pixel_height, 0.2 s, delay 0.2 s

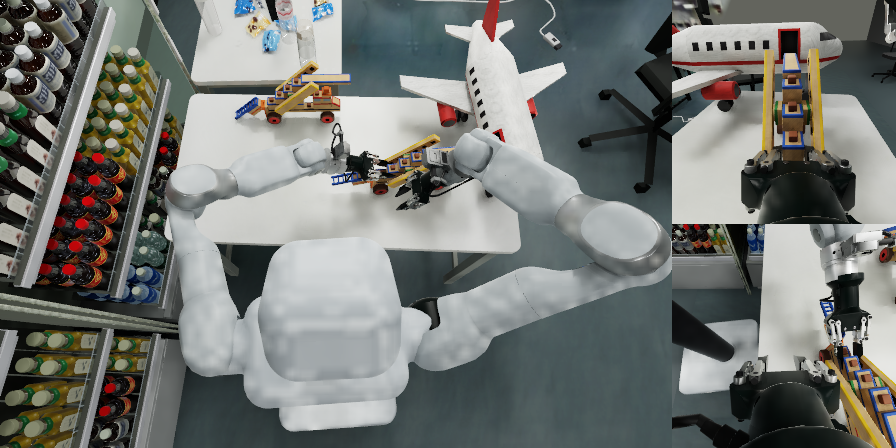R 168 1010 407, -46 89 -5, 2 7 100, 41. L 170 1114 557, 87 50 8, 8 1 -100, 31. Camera 1216, -1 95 32, 100 1 0

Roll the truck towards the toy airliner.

R398202206500500500501 L393171102500500500493
